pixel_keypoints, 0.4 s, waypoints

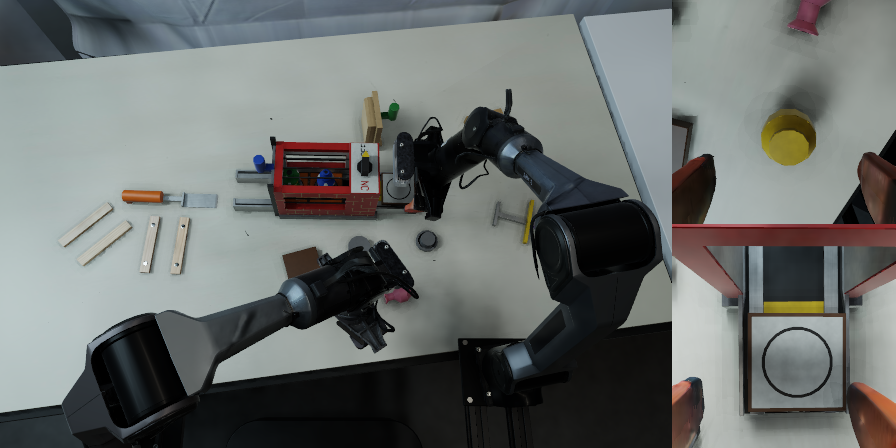R 136 -68 871, -36 27 89, 6 -95 32, 74. L 22 140 792, -2 33 94, 53 80 -27, 77. Camera 869, 2 -33 -94

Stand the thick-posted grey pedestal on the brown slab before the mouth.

R650482450597534461613468460 L517606500528663501498592499
